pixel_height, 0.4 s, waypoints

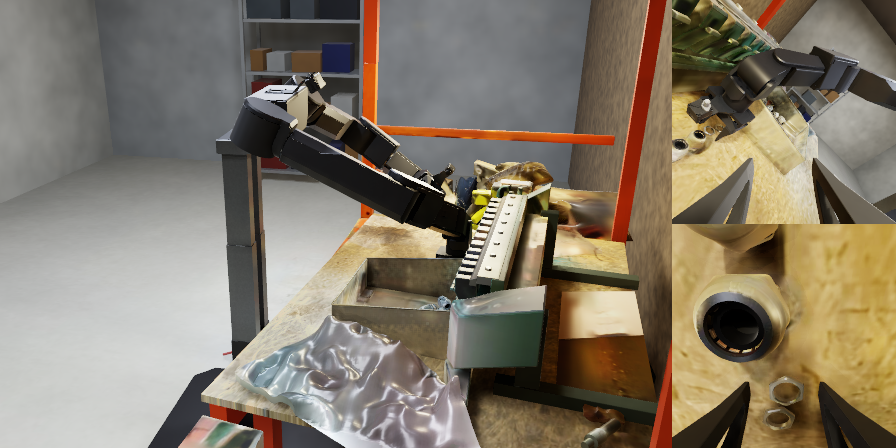R 339 785 1671, 0 100 1, 92 0 -38, 52. L 293 600 1884, -5 0 -100, -71 -70 4, 45. Base. Camera 797, 0 34 94, 100 0 0

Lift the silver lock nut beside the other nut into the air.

R454281012500500500460 L431197197500500500501 B500500500
